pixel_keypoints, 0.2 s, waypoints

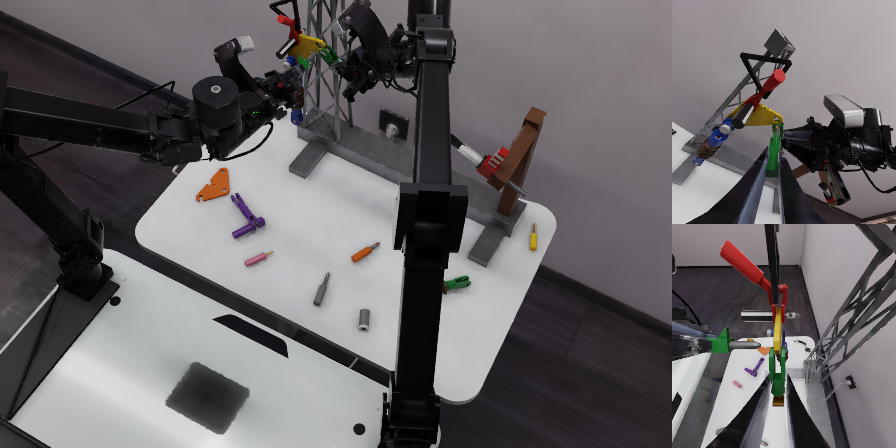R 6 -256 1244, -74 -8 67, 52 -70 49, 15. L -63 -236 1198, 58 -64 51, 61 -8 -79, 12. Camera 1233, 0 -57 -82

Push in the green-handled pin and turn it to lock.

R557249497495262499502251494 L411339500464271504456276496
